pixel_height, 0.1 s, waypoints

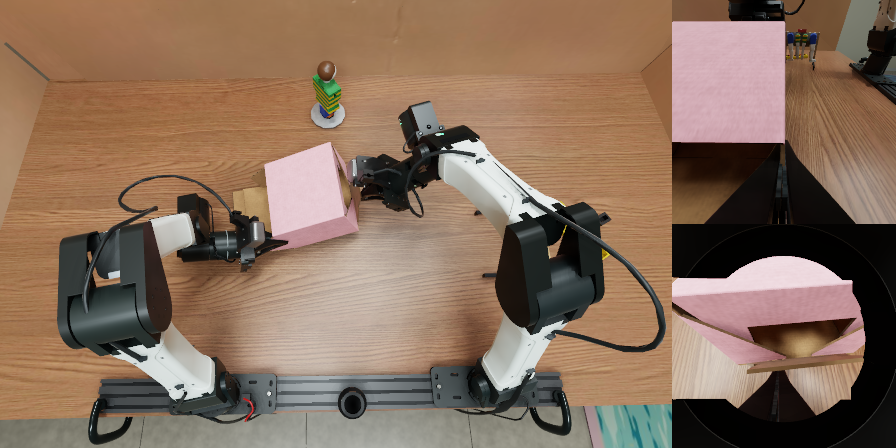R 56 693 316, -66 75 -4, -5 1 100, 0. L -112 725 230, 95 28 16, 17 -1 -99, 3. Camera 784, 0 94 35, 100 0 0

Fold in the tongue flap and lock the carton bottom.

R356198105500495508500 L283241059501501501497
